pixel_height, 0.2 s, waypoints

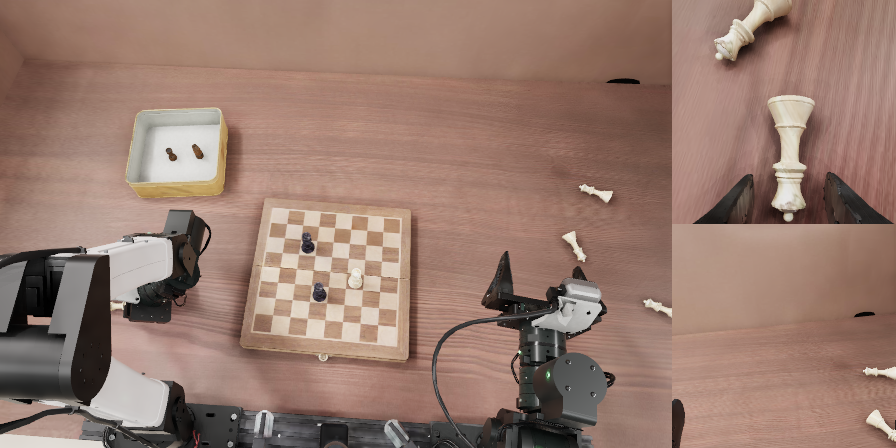R 291 621 222, 19 4 98, 98 7 -19, 96. L -366 793 216, -68 73 -6, -11 -2 99, 36. Camera 809, 0 90 43, 100 0 0

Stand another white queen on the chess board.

R540268188500500500500 L129305015495503502499
